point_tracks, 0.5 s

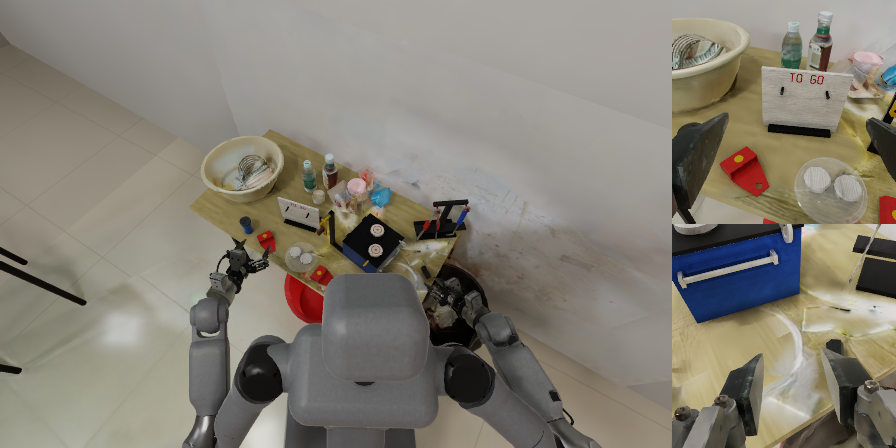R 346 212 1230, -40 -32 86, 85 -48 22, 41. L -267 66 1144, 28 -64 72, 96 23 -17, 88. Camera 1292, -1 -51 -86
0: (453.4, 298.6, 1.126)
1: (423.9, 286.2, 1.223)
2: (437.1, 277.6, 1.236)
10: (240.6, 269.3, 1.058)
11: (272.3, 247.2, 1.135)
12: (243.0, 239.6, 1.153)

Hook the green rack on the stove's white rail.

0: (446.4, 311.6, 1.124)
1: (415.9, 302.0, 1.218)
2: (427.4, 291.7, 1.234)
